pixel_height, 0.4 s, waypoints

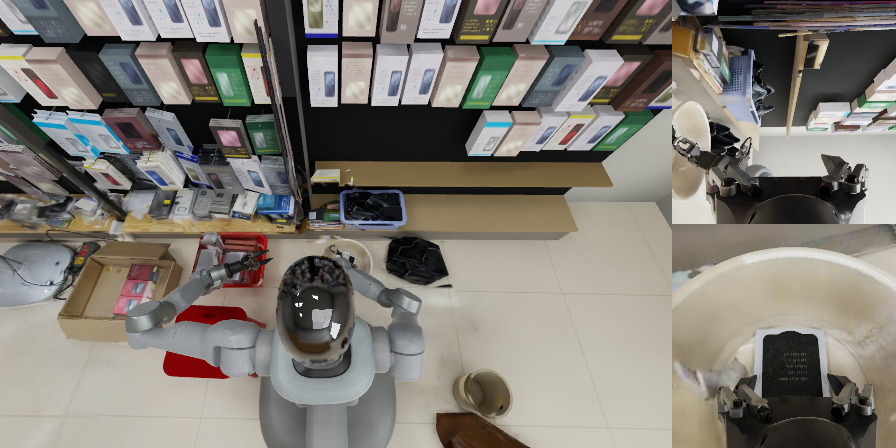R 61 1560 605, 12 90 41, 96 0 -28, 84. L -285 1223 518, 92 1 40, 1 -100 0, 88. Camera 1587, 0 88 48, 100 0 0

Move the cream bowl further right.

R348262070501500501493 L270255364500500500501
